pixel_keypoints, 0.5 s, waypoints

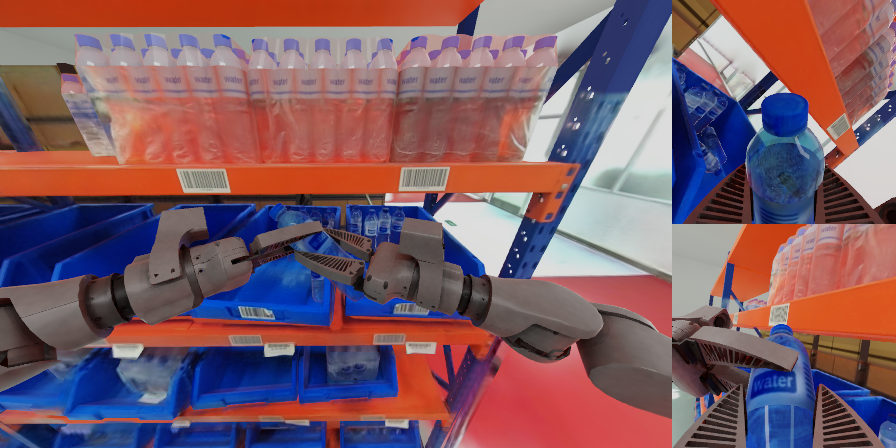R -42 38 363, -90 -24 36, 43 -50 75, 67. L -53 23 366, 79 -24 57, 43 -45 -78, 62. Base. Camera 565, 0 -91 -41

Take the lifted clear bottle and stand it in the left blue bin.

R539560499458563455493504533 L406550499476511547469524459 B500500500
